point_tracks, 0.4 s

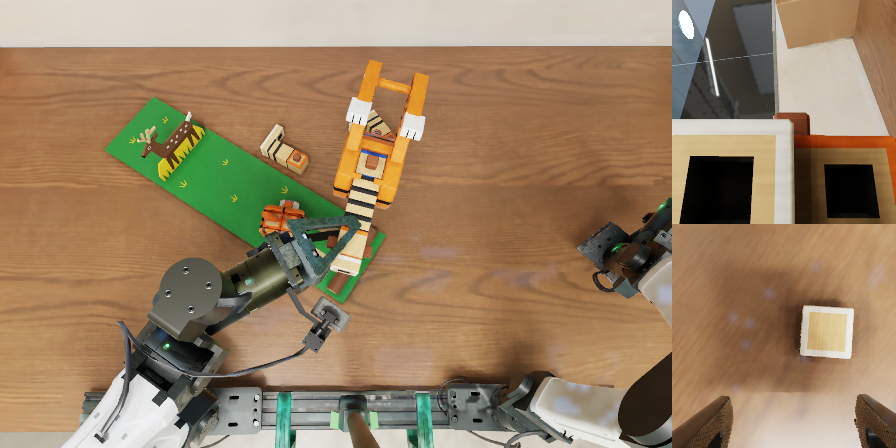R 490 58 754, 34 -1 94, 64 73 -22, 60. L 13 9 500, 87 -47 16, -6 23 97, 63. Camera 784, 0 -33 -95
0: (629.3, 262.5, 0.640)
1: (590.5, 239.4, 0.762)
2: (625.2, 272.7, 0.745)
10: (257.2, 281.6, 0.480)
11: (344.5, 238.8, 0.540)
12: (350.2, 223.6, 0.459)

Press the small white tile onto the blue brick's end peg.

0: (638.9, 261.3, 0.642)
1: (603.6, 240.0, 0.763)
2: (637.8, 274.8, 0.742)
10: (257.2, 281.7, 0.480)
11: (345.9, 235.8, 0.520)
12: (348.8, 228.1, 0.479)
